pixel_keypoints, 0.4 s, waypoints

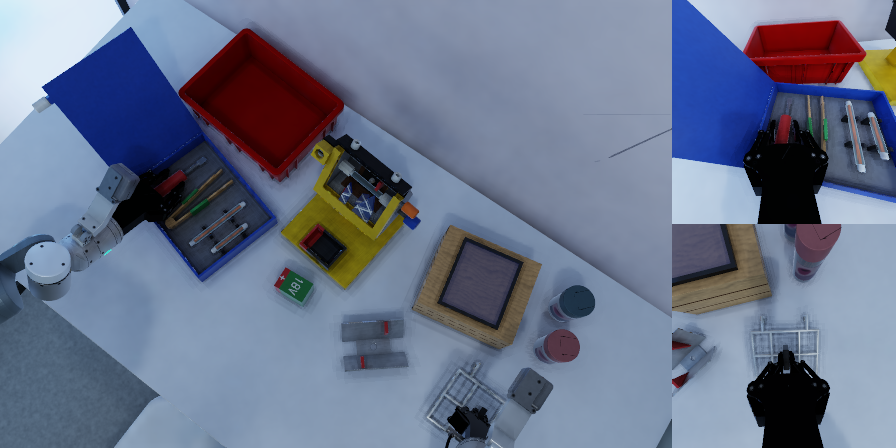R 220 301 946, 23 -4 97, 81 57 -16, 10. L -290 -74 1073, 52 -56 64, 78 62 -9, 30. Camera 1030, 0 -29 -96

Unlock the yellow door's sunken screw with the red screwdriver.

R640835503635784501647796503 L286494501346448501327425500
